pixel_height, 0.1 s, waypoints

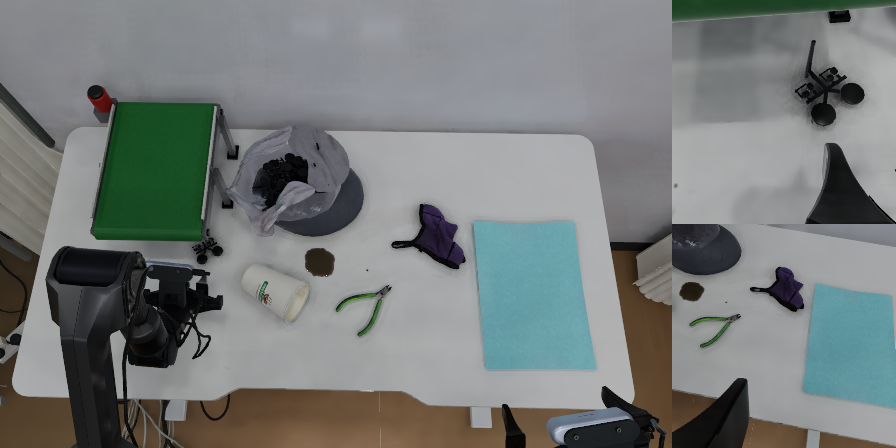R 281 761 48, -9 66 75, 98 -5 17, 125. L -281 1041 300, 6 69 72, 100 1 -9, 35. Camera 1116, -1 93 37, 100 1 0

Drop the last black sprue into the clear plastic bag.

R558406355 L194278056502498500501
